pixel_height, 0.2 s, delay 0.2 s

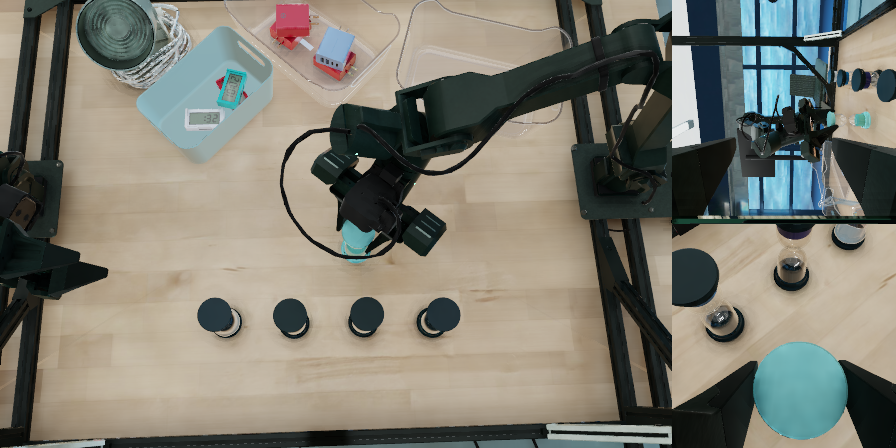R 35 792 209, -38 79 -47, -78 0 62, 46. L -281 664 137, 100 0 -7, 0 100 -1, 80. Camera 909, 1 96 27, 100 -1 0

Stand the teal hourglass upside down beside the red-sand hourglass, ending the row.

R354234118501499502454 L084266245
